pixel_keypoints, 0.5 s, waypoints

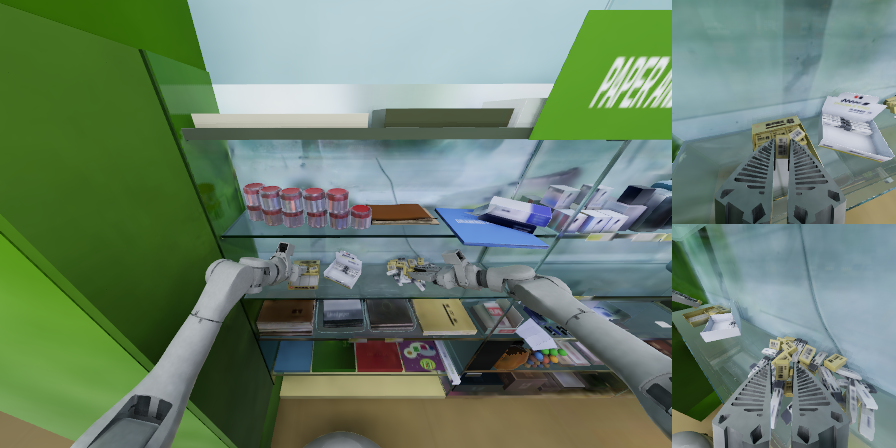R 340 207 811, -55 13 83, 77 -30 56, 37. L -148 189 808, 22 18 96, 96 13 -24, 24. Base. Camera 638, 0 -87 -50

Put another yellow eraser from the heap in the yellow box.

R604573511575572518579567502 L452559551470565535464562536 B500500500
